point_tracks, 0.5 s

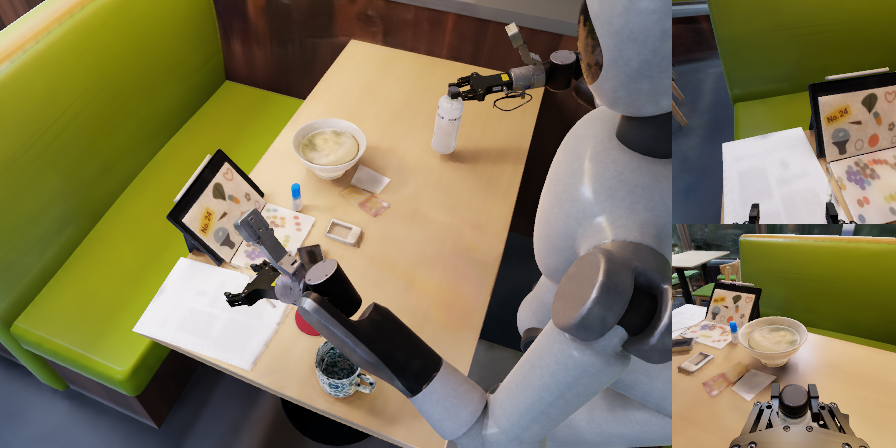R 299 -334 1302, -98 15 11, -4 -75 65, 28. L -175 111 994, -68 2 73, 55 -64 53, 69. Camera 987, 0 -65 -76
0: (504.8, 82.0, 1.289)
1: (457.7, 96.1, 1.286)
2: (454.0, 84.7, 1.318)
10: (282.2, 286.3, 0.906)
11: (259.1, 266.2, 1.018)
12: (228.7, 299.0, 0.970)

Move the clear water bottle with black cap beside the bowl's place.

0: (503.7, 82.1, 1.335)
1: (456.3, 90.2, 1.347)
2: (455.5, 85.7, 1.361)
